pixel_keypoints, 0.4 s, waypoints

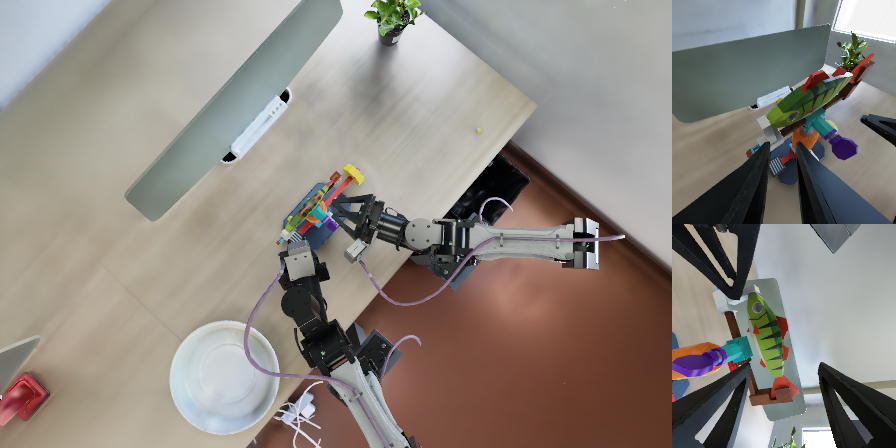R 5 -28 857, -94 -33 11, 1 -36 -93, 68. L -84 43 889, -22 -83 51, 97 -25 1, 25. Camera 1176, 0 -10 -100

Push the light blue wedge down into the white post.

R552519499497502496507459510 L460610471458545507442557509
